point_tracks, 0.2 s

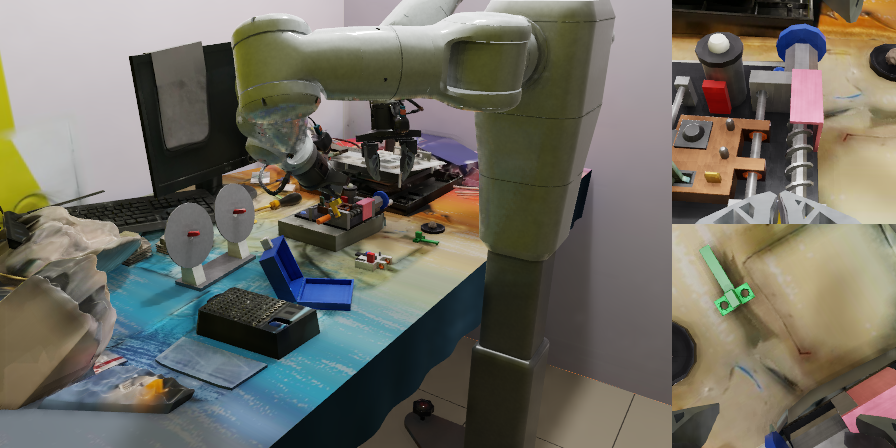R 120 -108 1330, 6 98 20, -95 12 -30, 59. L -2 -61 1259, 43 39 81, 82 20 -53, 0. Camera 522, -1 -93 -36
0: (387.5, 120.5, 1.306)
1: (406.0, 173.5, 1.342)
2: (373.5, 177.0, 1.318)
10: (308.9, 168.4, 1.161)
11: (339.2, 196.1, 1.254)
12: (331.4, 194.4, 1.264)

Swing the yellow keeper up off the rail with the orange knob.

0: (387.5, 120.5, 1.306)
1: (406.3, 173.5, 1.342)
2: (373.2, 177.0, 1.318)
10: (308.8, 168.4, 1.161)
11: (339.1, 196.1, 1.254)
12: (331.3, 194.4, 1.264)
